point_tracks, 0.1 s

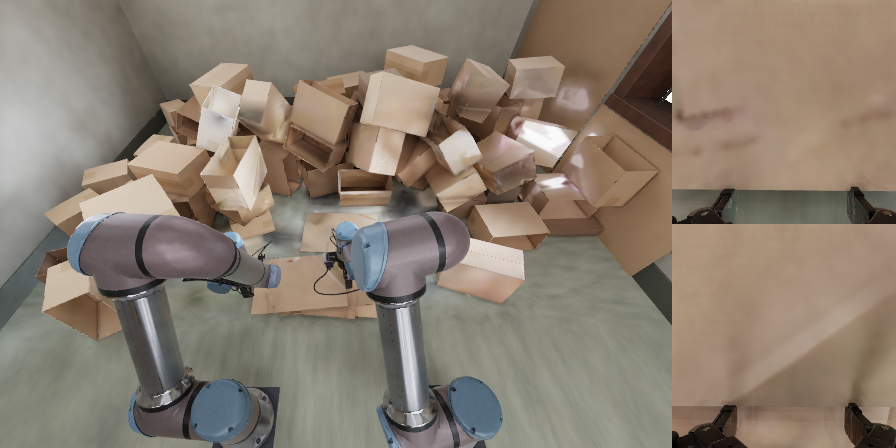R 47 228 1160, 4 67 74, -8 -74 67, 87. L -348 260 1146, 1 66 75, 8 75 -66, 88. Camera 1046, -3 -66 -75
0: (346.9, 261.9, 1.071)
1: (348.6, 289.4, 1.124)
2: (345.8, 267.3, 1.196)
10: (244.8, 271.2, 1.055)
11: (250.8, 298.4, 1.110)
12: (253.8, 275.2, 1.181)

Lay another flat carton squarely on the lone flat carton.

0: (346.2, 260.7, 1.069)
1: (347.7, 288.2, 1.123)
2: (344.9, 266.0, 1.194)
10: (245.5, 270.5, 1.055)
11: (251.7, 297.8, 1.110)
12: (254.8, 274.6, 1.180)
